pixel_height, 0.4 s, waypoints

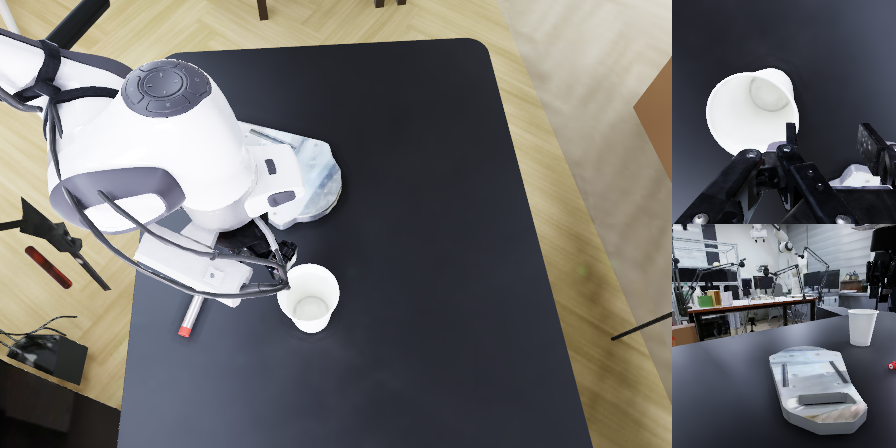R -105 680 278, 11 99 -6, -88 12 47, 49. Camera 836, 0 89 45, 100 0 0

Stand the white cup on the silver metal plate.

R278274138499496498499
